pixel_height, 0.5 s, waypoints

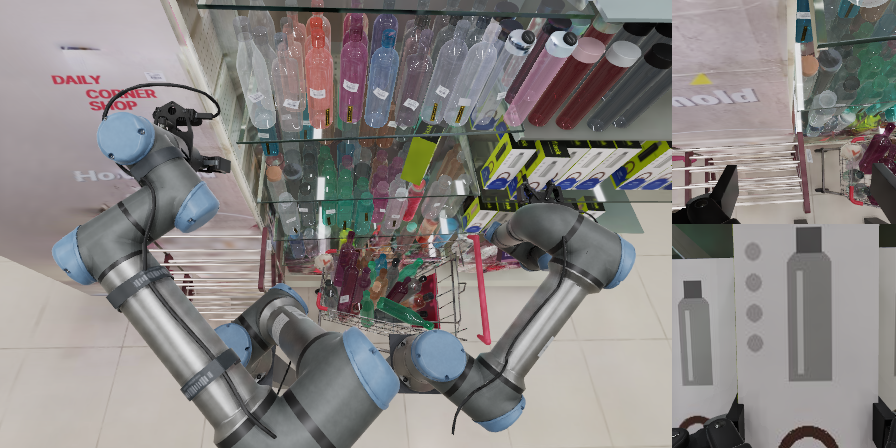R 694 953 683, 2 -15 99, 100 0 -2, 73. L -299 659 486, 1 88 48, 100 1 -4, 88. Camera 1081, 1 89 46, 100 -1 0

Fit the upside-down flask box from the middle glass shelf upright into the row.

R533173118500500500478
